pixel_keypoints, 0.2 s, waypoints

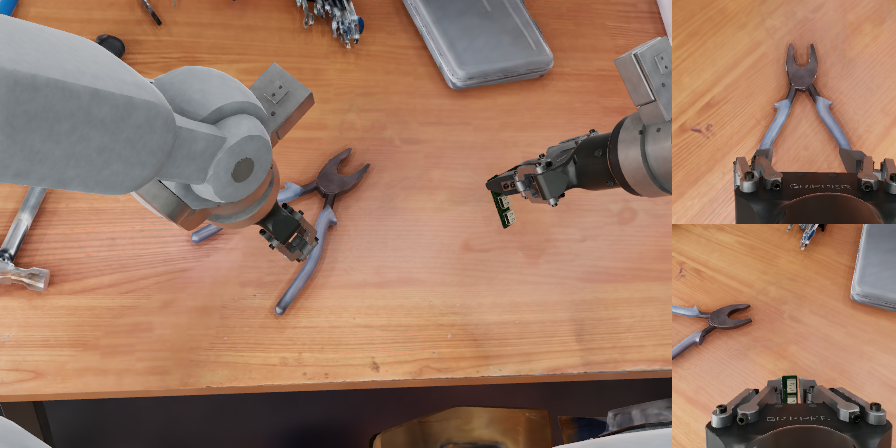R 163 -43 970, -51 8 86, 76 -43 49, 16. L -59 3 958, 13 21 97, 75 62 -23, 69. Camera 855, 16 -50 -85

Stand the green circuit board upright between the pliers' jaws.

R726417505625422501639409493 L418456497478543497409456498
